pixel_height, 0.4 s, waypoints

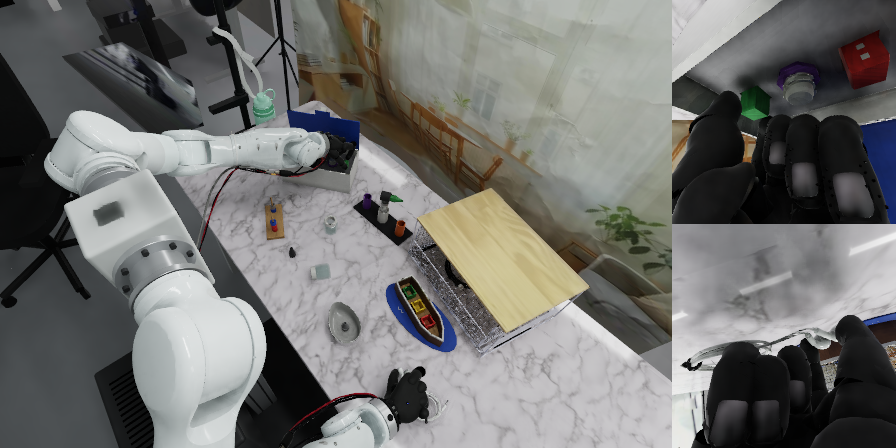R 170 931 235, 1 56 83, -100 1 1, 23, tips 0 -123 194, 20 -145 184, 11 -119 114, 15 -111 103, 21 -115 96. L 32 878 927, 39 91 -11, 26 0 96, 31, tips -30 135 201, -22 166 201, -11 118 119, -7 114 105, 2 117 92. Camera 964, 0 80 60, 100 0 0

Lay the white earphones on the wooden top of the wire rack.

R426328152501474481491t500500500i500500500r500500500 L345164079500500500503t500500500i501499500l500500500
